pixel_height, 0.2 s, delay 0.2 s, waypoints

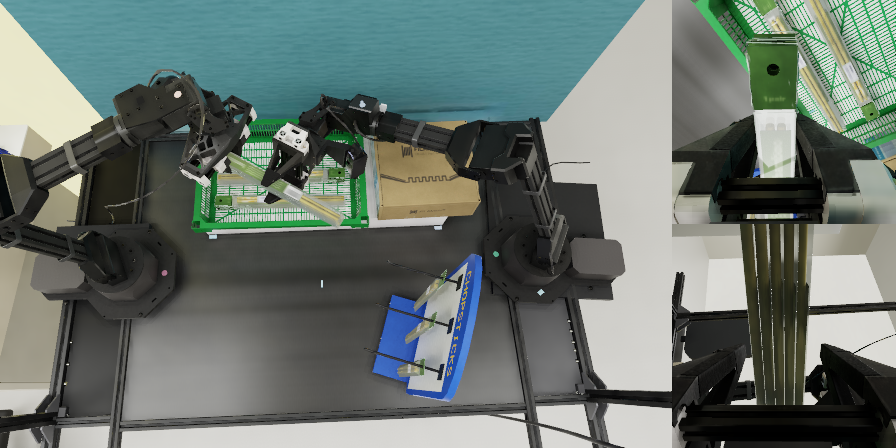R -113 728 313, -48 -12 -87, 6 -99 11, 56. L -189 736 371, 0 100 0, 49 0 87, 21. Camera 1032, 0 95 33, 100 0 0

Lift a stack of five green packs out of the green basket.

R270191302499500500490 L230162297501500500479
